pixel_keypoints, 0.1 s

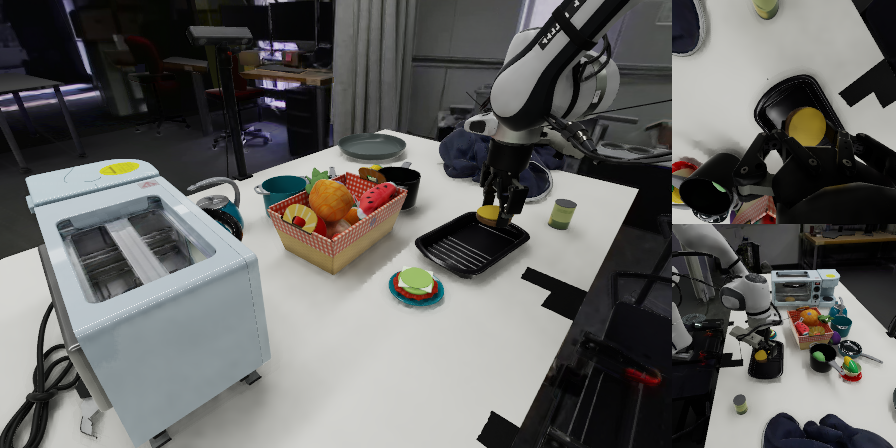R 334 -17 736, 3 85 52, 4 52 -85, 68. Camera 435, -1 -86 -51

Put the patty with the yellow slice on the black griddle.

R663434558646501526655518575
